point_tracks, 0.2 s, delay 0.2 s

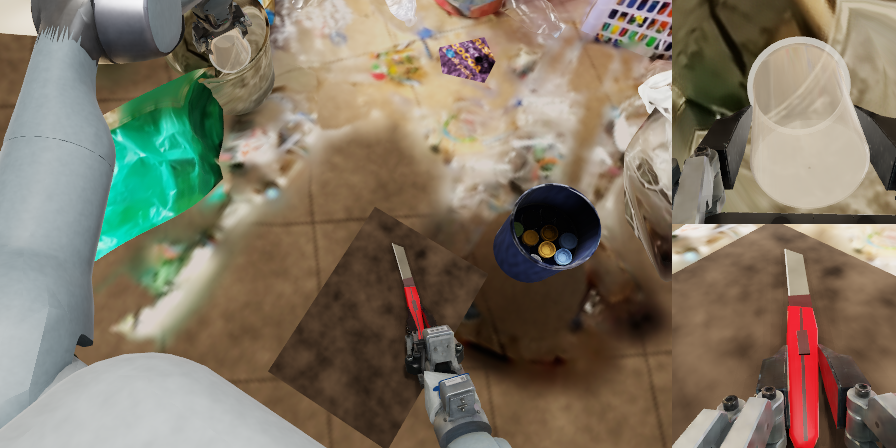R 134 146 1036, -17 -60 78, 97 -22 5, 20. L -210 -347 1191, -4 8 100, 87 -48 7, 64. Camera 1187, 0 -29 -96
0: (437.6, 367.0, 0.942)
1: (404.3, 314.0, 1.035)
2: (427.6, 308.5, 1.037)
10: (217.6, 18.8, 1.072)
11: (246.2, 34.1, 1.194)
12: (207.5, 54.3, 1.188)

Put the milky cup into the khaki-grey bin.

0: (437.7, 366.8, 0.942)
1: (410.2, 312.5, 1.035)
2: (421.8, 309.8, 1.036)
10: (217.4, 18.6, 1.072)
11: (245.8, 34.0, 1.195)
12: (207.2, 54.0, 1.188)
